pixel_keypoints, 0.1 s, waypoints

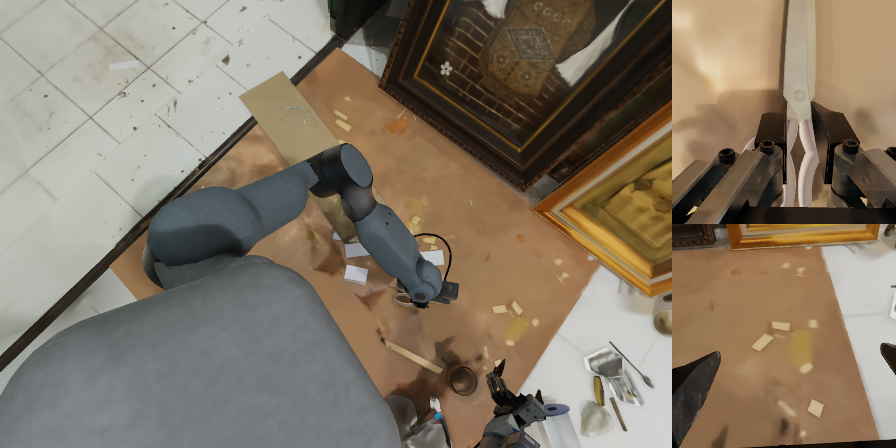R 460 373 891, 57 -44 70, 74 65 -19, 101. L 279 235 1154, 22 32 92, -20 94 -28, 16. Camera 1199, 0 -28 -96

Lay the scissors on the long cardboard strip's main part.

L587601488588613491588605487
